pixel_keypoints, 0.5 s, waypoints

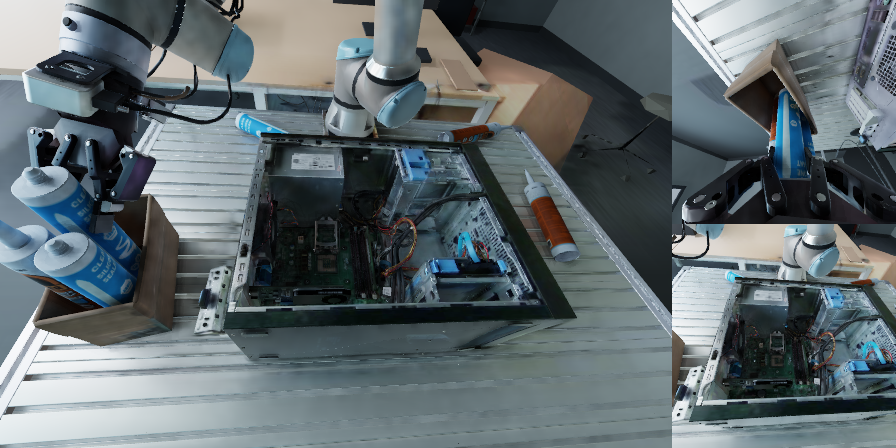R -304 -6 319, -24 97 9, 97 24 -7, 48. Camera 486, 10 -60 -80

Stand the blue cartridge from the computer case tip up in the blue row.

R285385580249515575289530579
